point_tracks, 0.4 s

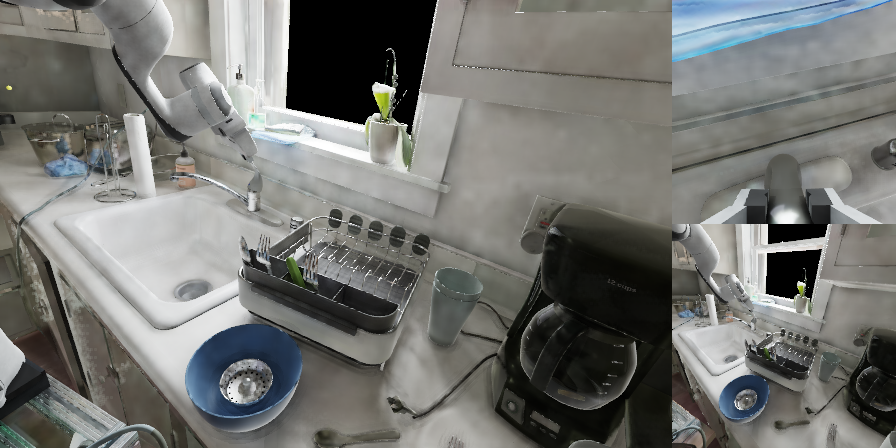R -278 -209 1026, 33 68 66, 59 40 -70, 20. Camera 483, 11 -90 -42
0: (226.0, 123.6, 0.947)
1: (244.6, 155.6, 1.041)
2: (249.8, 158.9, 1.012)

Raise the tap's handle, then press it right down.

0: (228.5, 123.0, 0.951)
1: (246.9, 154.9, 1.044)
2: (251.9, 158.1, 1.017)
